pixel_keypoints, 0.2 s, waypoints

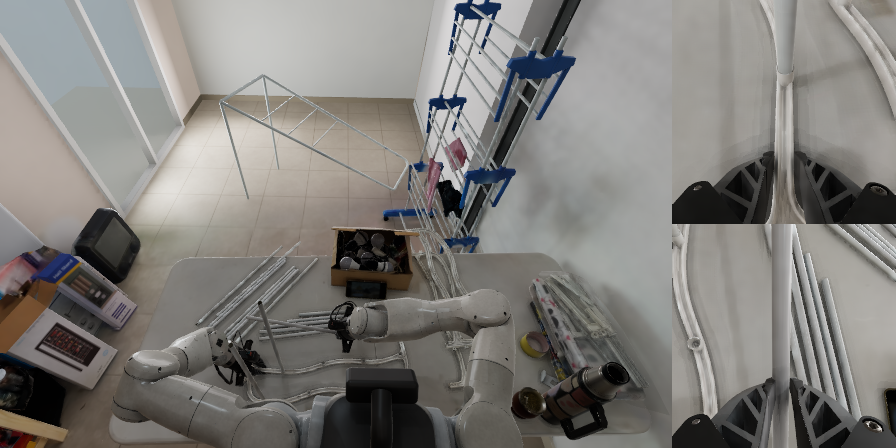R 9 386 1120, -39 40 83, 10 -88 47, 12. L -264 520 1126, 53 60 61, -6 74 -67, 14. Camera 1196, 1 -68 -74

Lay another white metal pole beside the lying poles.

R516653511504664516504655510 L403700500425722504428712496
